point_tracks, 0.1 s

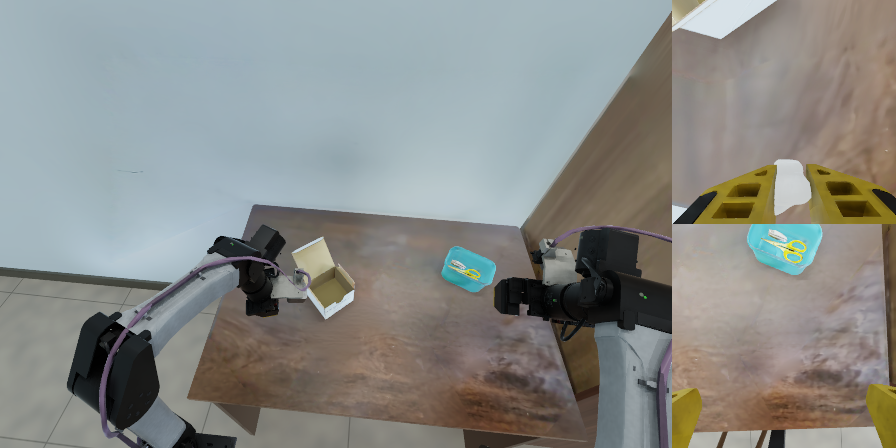R 367 147 627, 1 22 98, 99 11 -4, 94. L -155 196 802, 14 57 81, 14 80 -58, 16. Camera 864, 3 -64 -77
0: (573.2, 302.3, 0.510)
1: (499.2, 298.0, 0.629)
2: (560.6, 305.4, 0.625)
10: (255.3, 284.0, 0.705)
11: (272.1, 311.7, 0.792)
12: (271.7, 297.9, 0.813)

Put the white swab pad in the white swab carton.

10: (285.2, 270.9, 0.716)
11: (298.9, 295.1, 0.811)
12: (294.0, 284.4, 0.827)
